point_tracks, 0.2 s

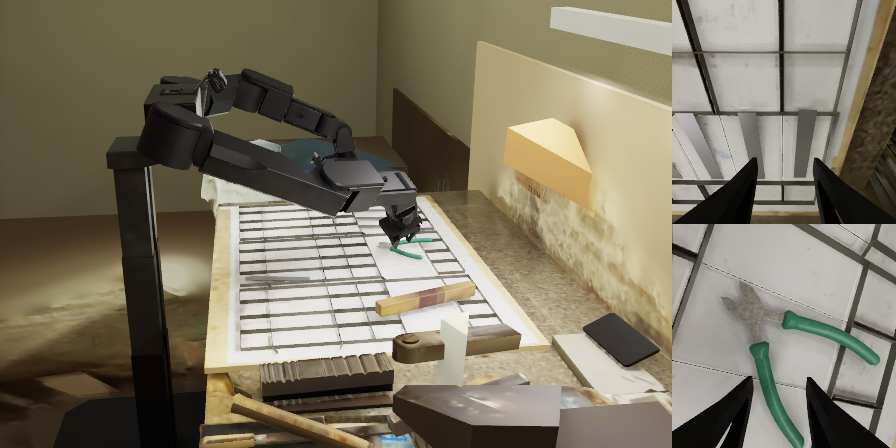R 179 49 2040, 8 65 76, 87 -42 26, 40. L 41 -136 2391, 13 93 35, -12 -33 94, 43. Camera 781, 0 -94 -34
0: (400.4, 212.9, 1.950)
1: (391.8, 246.4, 2.032)
2: (410.3, 237.1, 2.048)
10: (344.0, 146.0, 2.350)
11: (347.5, 179.1, 2.421)
12: (350.2, 184.6, 2.362)

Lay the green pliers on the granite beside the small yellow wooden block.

0: (398.1, 218.8, 1.956)
1: (388.7, 251.9, 2.038)
2: (407.3, 243.1, 2.054)
10: (343.9, 146.0, 2.350)
11: (347.5, 179.1, 2.421)
12: (350.2, 184.6, 2.361)
